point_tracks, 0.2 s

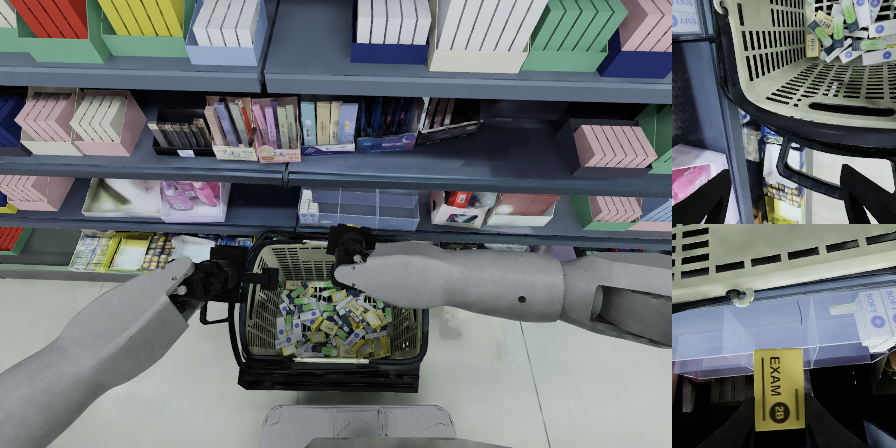R 39 20 800, 7 -27 96, -98 -18 2, 29. L -207 104 726, 9 8 99, -7 99 -7, 67. Base. Camera 1260, 0 -50 -87
0: (351.2, 249.2, 0.685)
1: (362.3, 234.2, 0.800)
2: (342.2, 230.4, 0.801)
10: (217.3, 276.1, 0.607)
11: (239.7, 291.6, 0.723)
12: (243.4, 251.8, 0.729)
base: (0.000, 0.000, 0.000)

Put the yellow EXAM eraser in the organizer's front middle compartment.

0: (352.6, 240.2, 0.688)
1: (360.8, 223.5, 0.801)
2: (344.6, 222.1, 0.802)
10: (217.1, 275.9, 0.607)
11: (239.6, 291.5, 0.723)
12: (243.3, 251.7, 0.729)
